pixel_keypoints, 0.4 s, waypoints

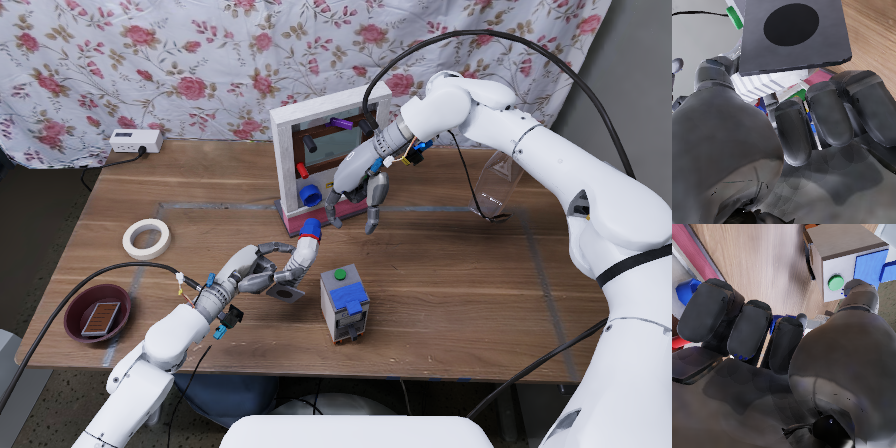R 40 1 840, 11 85 51, 85 18 -50, 52, tips -45 -137 235, -41 -201 236, -13 -144 135, 8 -147 132, 29 -154 129. L -77 82 871, 96 13 23, -14 -52 84, 38, tips -62 142 225, -62 191 226, -25 147 126, -5 153 128, 13 161 121. Camera 968, 2 -59 -81

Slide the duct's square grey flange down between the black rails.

R513452440486502474524525501t499503500i499497500m500500500 L402551500461556482462565519t500500500
